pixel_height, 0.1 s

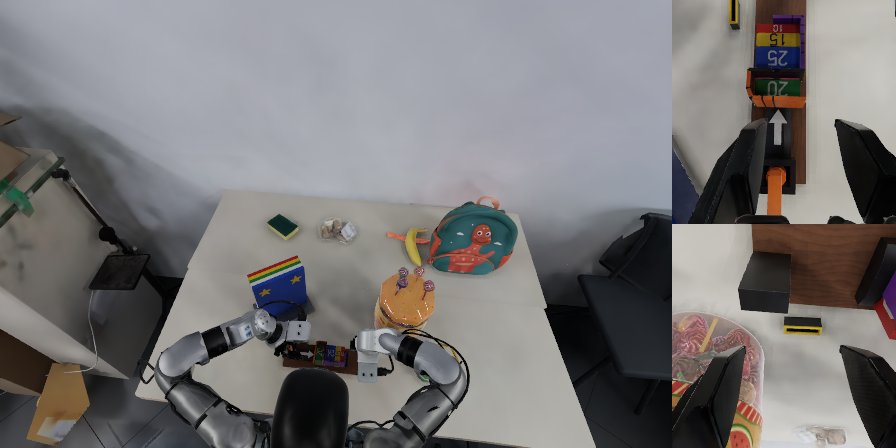R 109 954 355, 6 95 29, -100 4 5, 56. L -67 908 330, 60 80 -7, -10 -1 -99, 40. Camera 1030, 2 77 64, 100 -3 0

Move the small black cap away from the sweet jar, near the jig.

R364342068504501502501 L302348122500500500499
